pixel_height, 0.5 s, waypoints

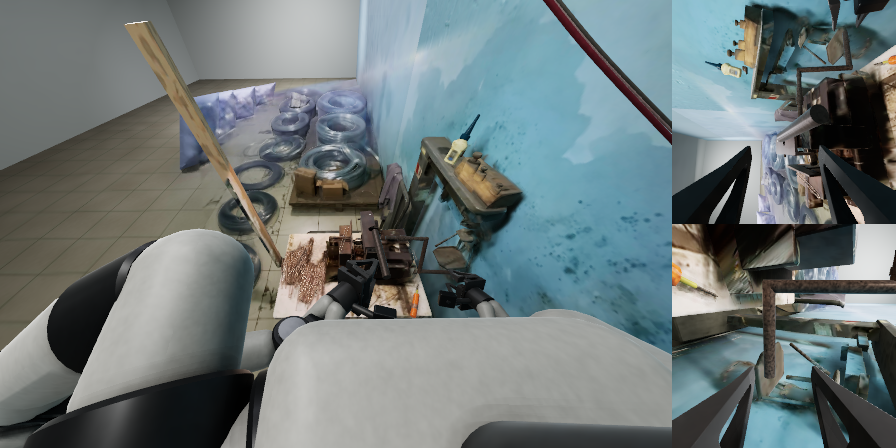R 381 618 331, -19 46 87, 1 -88 47, 50. L 83 433 251, 68 22 70, -1 96 -29, 59. Base. Camera 741, -1 72 69, 100 1 0

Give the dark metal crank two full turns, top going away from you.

done
